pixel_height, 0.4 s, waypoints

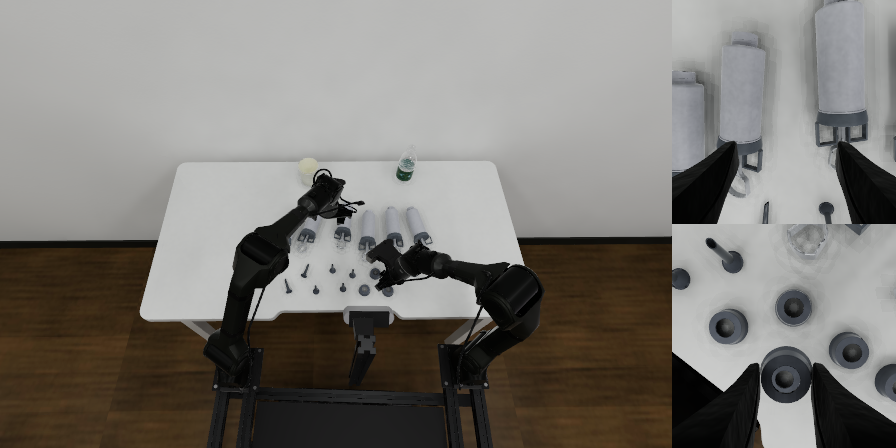R 156 1007 394, -16 97 16, 77 3 63, 31. L -23 968 579, -2 98 18, 98 6 -20, 65. Camera 1079, 0 87 50, 100 0 0

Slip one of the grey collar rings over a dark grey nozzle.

R365271076500488500489 L342208079510493495499
